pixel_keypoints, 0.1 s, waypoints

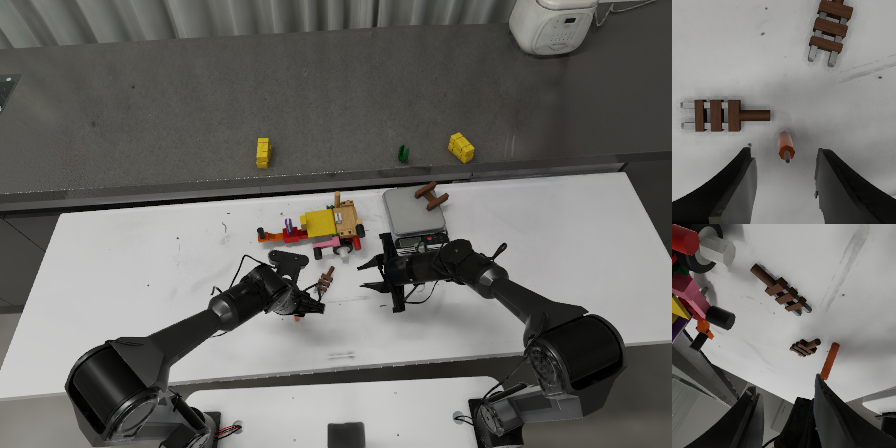R 61 112 879, -75 20 64, 18 98 -9, 28. L -94 173 882, 8 30 95, 97 21 -15, 32. Camera 933, -2 -53 -85

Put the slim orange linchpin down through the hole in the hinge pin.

R573569505520566493524603486 L444609500469625499444615501
